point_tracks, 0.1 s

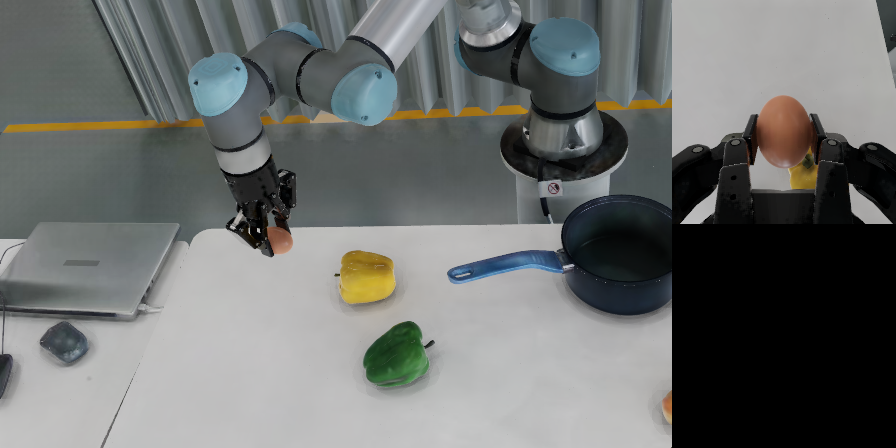R -94 25 1168, 19 70 69, 57 -65 50, 41. Camera 904, -19 -71 -68
0: (254.6, 182.6, 1.086)
1: (263.1, 253.1, 1.153)
2: (287.3, 227.0, 1.183)

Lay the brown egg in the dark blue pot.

0: (254.2, 178.6, 1.080)
1: (270.6, 241.2, 1.157)
2: (279.1, 232.2, 1.167)
